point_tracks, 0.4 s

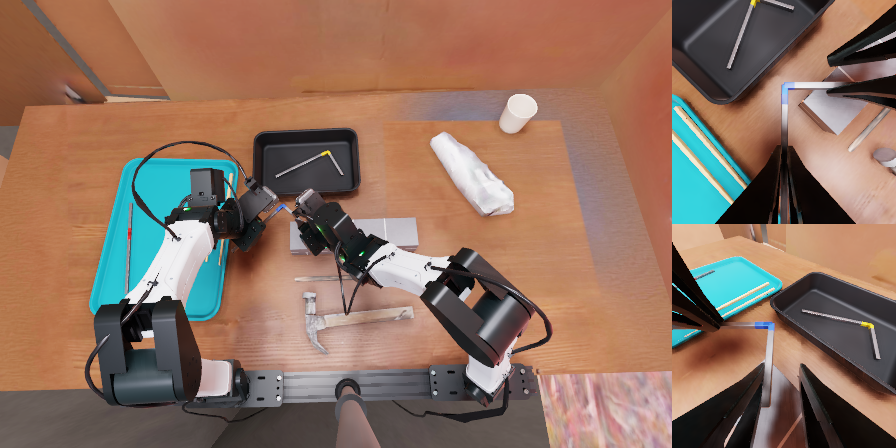R -71 -14 891, -57 -35 74, 72 -65 24, 34. L -172 1 875, 34 0 94, 72 64 -26, 7. Camera 913, -1 -35 -94
0: (335.0, 237.5, 0.802)
1: (296.5, 225.6, 0.884)
2: (313.8, 210.3, 0.898)
10: (226.8, 224.5, 0.762)
11: (263.3, 228.3, 0.871)
12: (255.4, 220.7, 0.878)

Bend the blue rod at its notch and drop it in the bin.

0: (352.7, 246.0, 0.772)
1: (308.6, 238.7, 0.852)
2: (324.3, 220.2, 0.866)
10: (225.3, 216.9, 0.765)
11: (261.0, 221.3, 0.875)
12: (255.2, 215.6, 0.880)
